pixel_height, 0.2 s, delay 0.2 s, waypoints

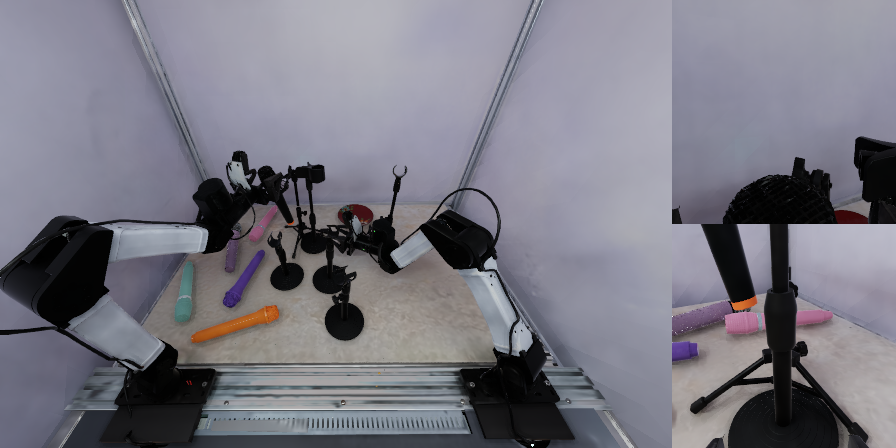R -7 564 611, -87 5 48, 48 -1 88, 57. L -208 331 616, 40 -19 90, 91 -8 -42, 91. Camera 662, 0 65 76, 100 0 0

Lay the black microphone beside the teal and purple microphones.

R335233099500499501501 L266174333500499499501
